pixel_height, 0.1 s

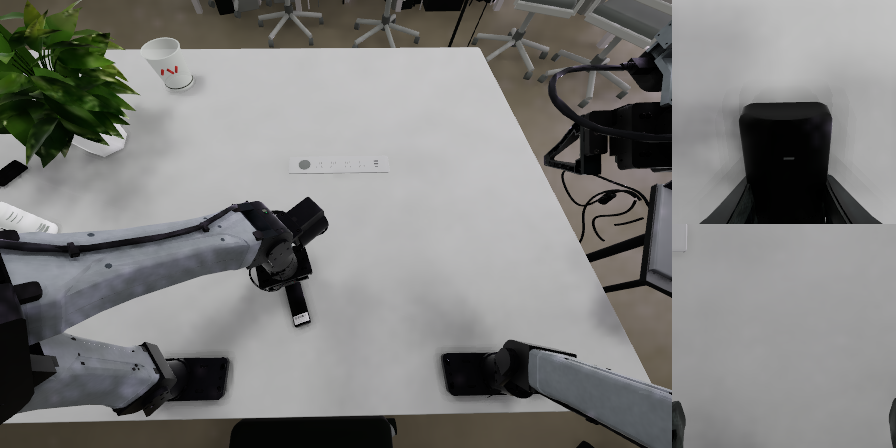R 345 262 229, -1 89 46, 100 0 4, 98. L -103 553 135, 0 100 -2, 95 1 32, 35. Camera 567, 0 90 44, 100 0 0

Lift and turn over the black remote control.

R591156305 L290277017501500500465
